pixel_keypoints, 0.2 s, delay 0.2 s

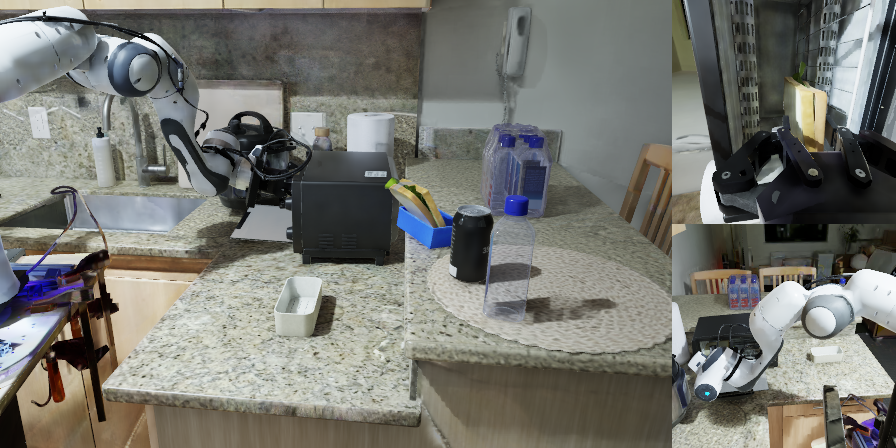R -56 -89 1488, 97 23 0, -22 92 32, 43. Camera 512, 0 -94 -33

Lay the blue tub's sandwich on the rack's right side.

R414420486458425488452457488
